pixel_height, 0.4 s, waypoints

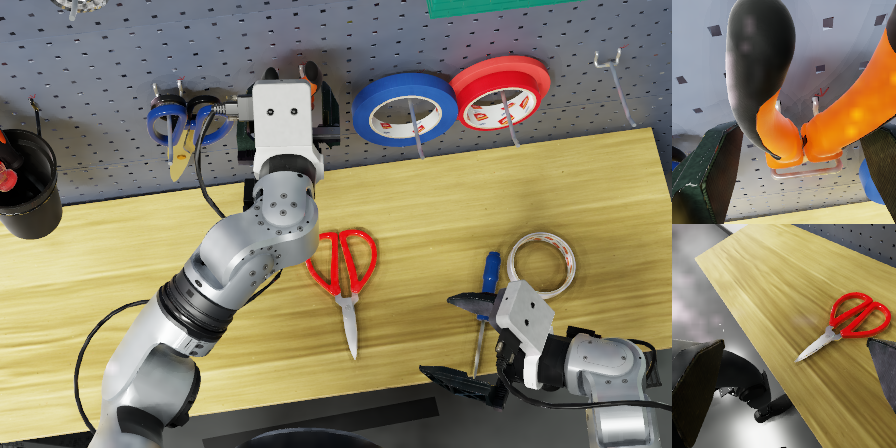R 111 891 144, -88 38 28, 40 30 87, 82. L -45 779 364, -2 36 93, 100 0 2, 61. Camera 1060, 0 96 28, 100 0 0

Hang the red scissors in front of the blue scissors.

R460324147491529488491 L291147281500500500501
